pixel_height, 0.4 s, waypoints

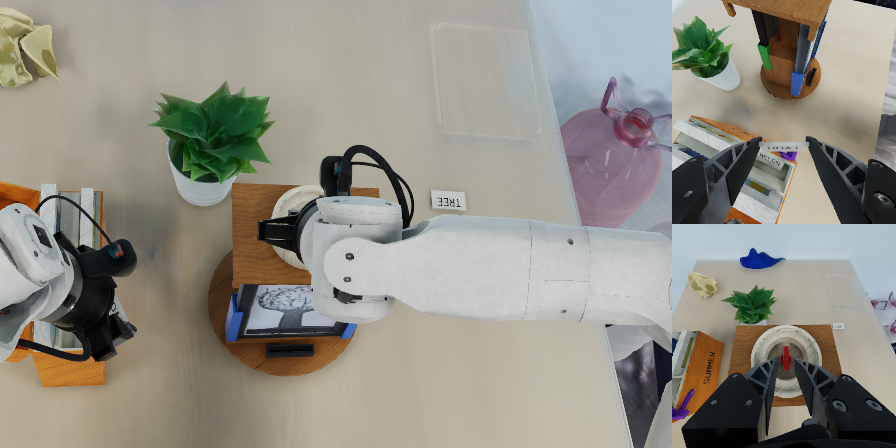R 145 888 466, -1 83 56, 100 -1 4, 19. L -72 975 387, 39 89 22, 46 2 -89, 55. Camera 1170, 17 87 47, 98 -19 0

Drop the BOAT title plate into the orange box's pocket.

R315230282500500500501 L098303193498515504459
